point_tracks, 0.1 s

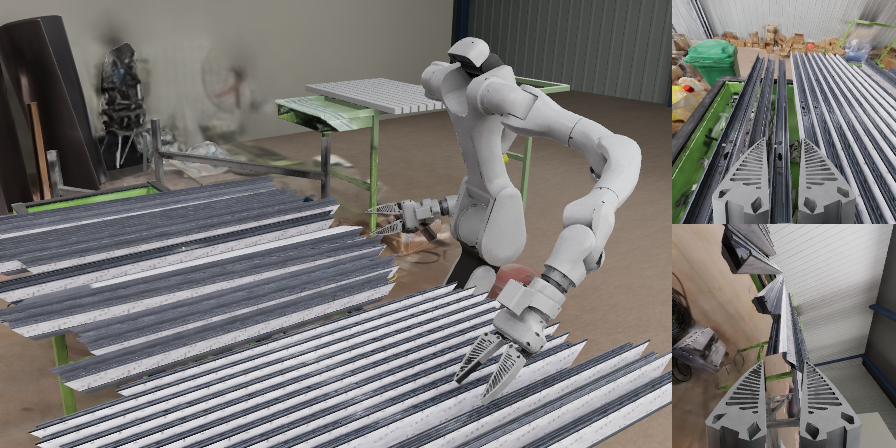R 121 -5 2359, -98 20 -1, -20 -98 -4, 66. L 259 306 1287, -63 77 -8, -54 -37 76, 60. Camera 955, 0 -94 -34
0: (405.1, 215.6, 2.360)
1: (373.5, 234.7, 2.360)
2: (368.7, 210.2, 2.357)
10: (512.5, 336.3, 1.296)
11: (459.3, 375.1, 1.317)
12: (488.8, 398.3, 1.256)

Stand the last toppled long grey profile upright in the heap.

0: (396.6, 216.8, 2.346)
1: (364.7, 235.9, 2.346)
2: (360.0, 211.1, 2.343)
10: (512.5, 336.3, 1.296)
11: (459.0, 374.9, 1.317)
12: (489.1, 398.5, 1.256)
